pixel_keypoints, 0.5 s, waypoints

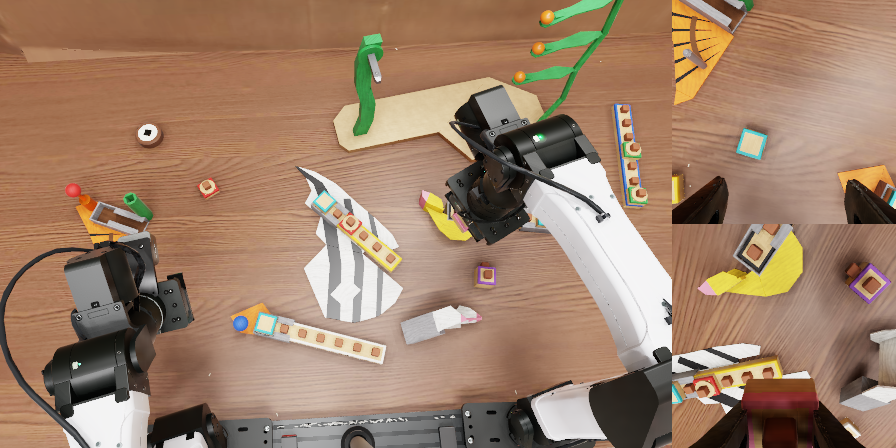R 194 -10 735, -4 25 97, 53 83 -19, 30. L -255 99 720, -12 -15 98, 97 -21 8, 58. Camera 888, 0 -34 -94

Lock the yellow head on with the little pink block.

R685372490649410489654428497 L302643500353593500297612500
